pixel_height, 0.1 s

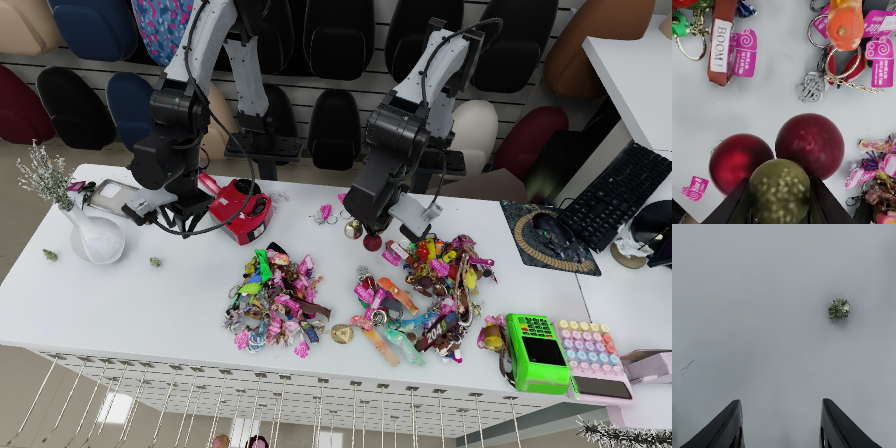R -288 626 420, -23 91 -34, -81 1 59, 39. L 101 600 418, 1 100 1, -54 2 -84, 28. Camera 748, 3 82 57, 100 -4 0

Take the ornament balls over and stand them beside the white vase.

R204215138489465508506 L376225148500500500490
